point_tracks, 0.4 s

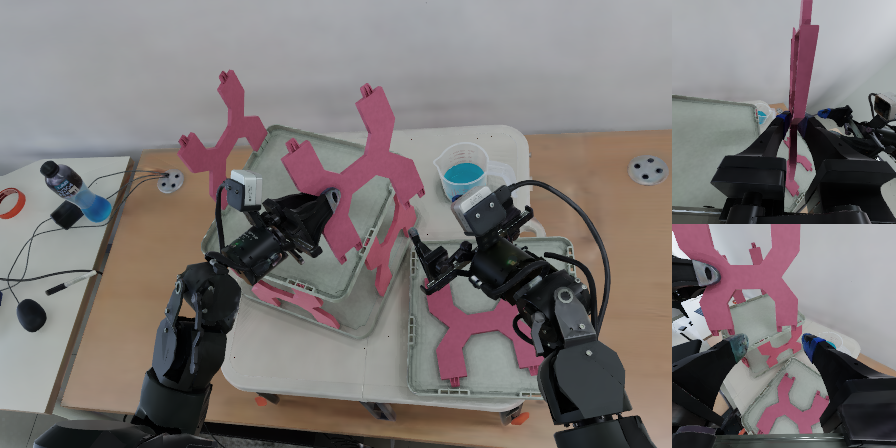R 126 -9 765, -53 -49 69, 80 -56 21, 66. L -5 -41 762, 73 -61 29, 54 27 -80, 8. Camera 993, -23 -46 -86
0: (502.5, 267.8, 0.681)
1: (409.0, 235.6, 0.756)
2: (460.4, 198.2, 0.774)
10: (259.5, 251.2, 0.727)
11: (338.1, 194.6, 0.751)
12: (326.5, 189.6, 0.773)

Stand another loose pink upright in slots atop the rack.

0: (499.9, 275.5, 0.710)
1: (410.7, 247.9, 0.788)
2: (458.4, 207.4, 0.802)
10: (286.6, 258.3, 0.738)
11: (349.2, 190.9, 0.773)
12: (337.9, 187.0, 0.785)
